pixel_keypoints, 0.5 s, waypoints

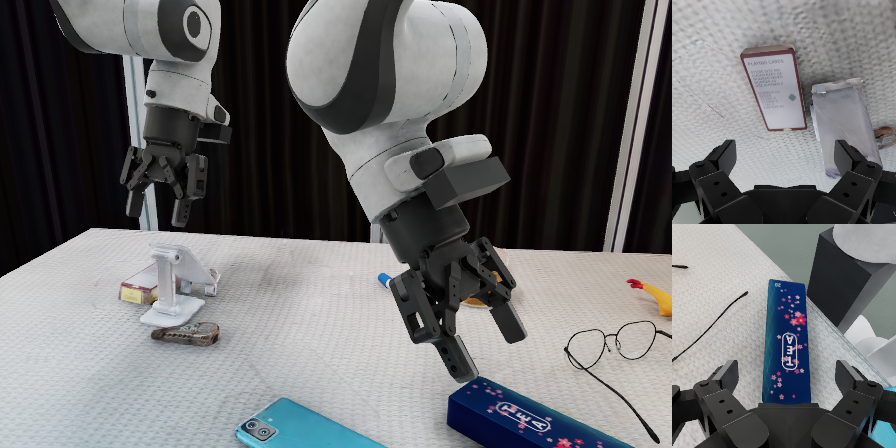R 142 117 459, 44 88 -19, -70 20 -68, 85. L -263 -10 737, -18 98 0, 87 16 -46, 85. Camera 333, 0 -95 -31

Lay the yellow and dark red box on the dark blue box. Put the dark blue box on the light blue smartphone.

R587523512678662506620728510 L345413575362530573304520544
